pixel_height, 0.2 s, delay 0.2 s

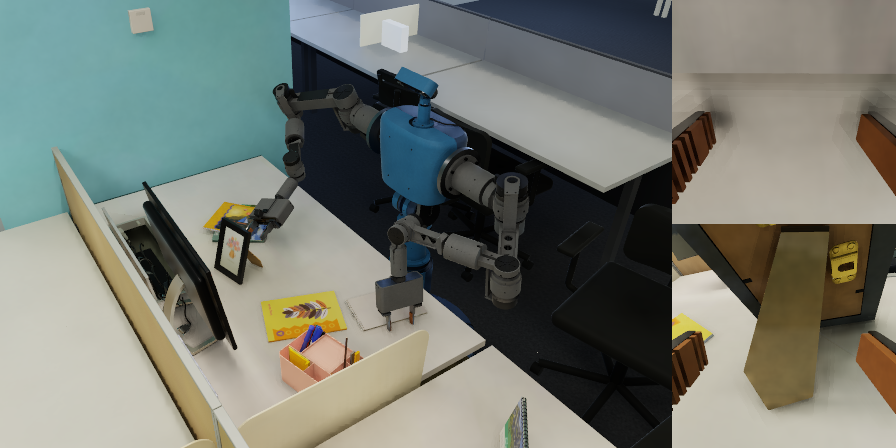R -270 1169 1641, -45 33 -83, -78 31 55, 68. L 191 1252 1309, 7 98 -17, 93 0 37, 67. Camera 1269, 0 56 83, 100 0 0

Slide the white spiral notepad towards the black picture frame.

R255236100500500500500 L394316016502501501501
